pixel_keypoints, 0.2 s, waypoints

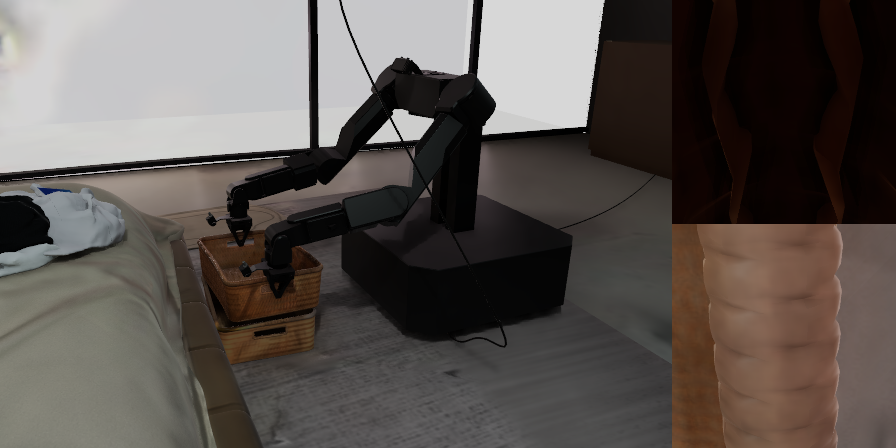R -316 61 1954, 2 96 28, -39 -25 89, 9. L -161 192 1632, -5 92 40, -40 -38 83, 10. Base. Camera 941, 0 -94 -34

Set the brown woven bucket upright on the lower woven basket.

R404479500407532503406530498 L443547500442603498445608503 B500500500
